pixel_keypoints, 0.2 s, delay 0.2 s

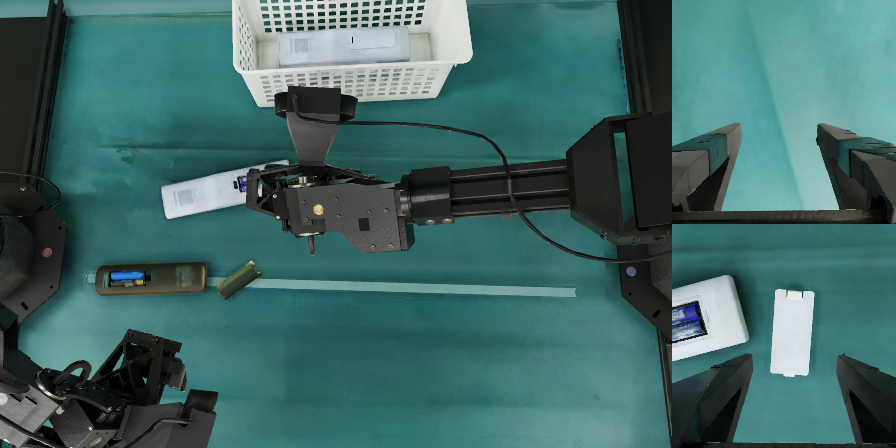R -27 -50 786, 1 -17 98, 100 5 0, 42. L -179 205 658, 28 31 91, -26 94 -24, 39. Camera 809, 0 -26 -96

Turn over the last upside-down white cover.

R472479532459449526501456525 L267777500326826500346738501
